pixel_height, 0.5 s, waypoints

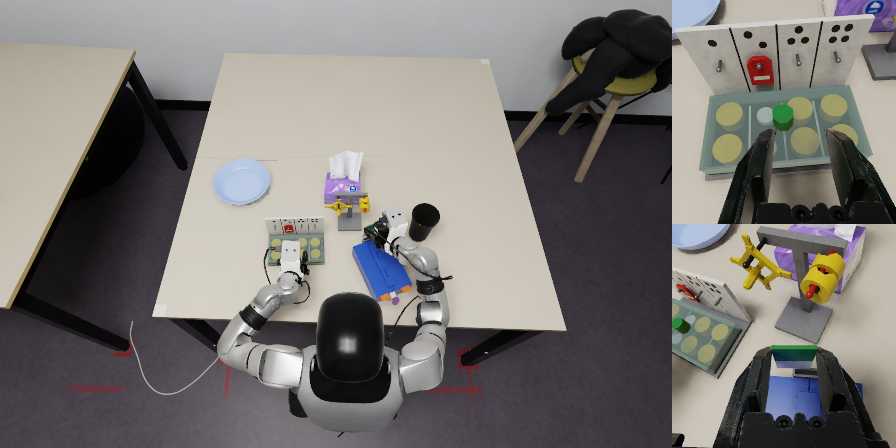R 113 937 507, -47 54 70, 88 17 45, 31. L -97 992 457, 6 51 86, 100 0 -7, 36. Camera 1077, 1 87 48, 100 -1 0

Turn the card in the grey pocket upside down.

R369228175489476562469 L309250147550544497496
